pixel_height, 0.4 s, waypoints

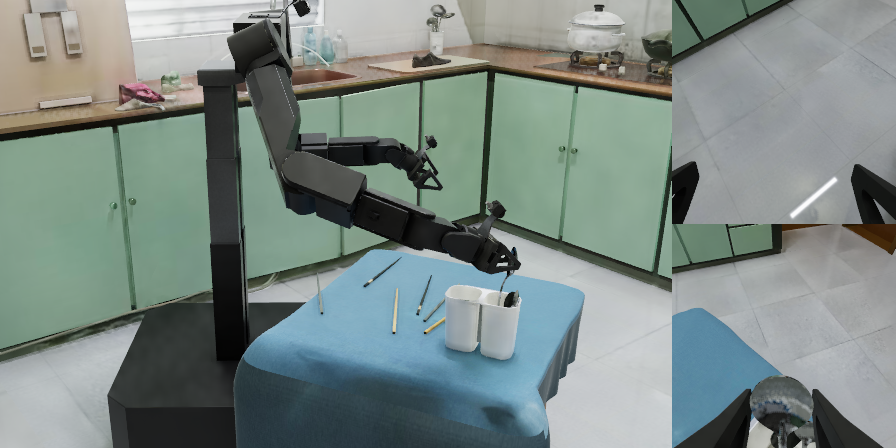R 367 644 1535, 88 43 23, 25 0 -97, 37. L 305 696 2300, 82 56 10, 2 15 -99, 99. Base. Camera 856, 0 34 94, 100 0 0

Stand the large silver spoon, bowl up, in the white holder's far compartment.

R508271192500500501497 L436180159500500500500 B500500500
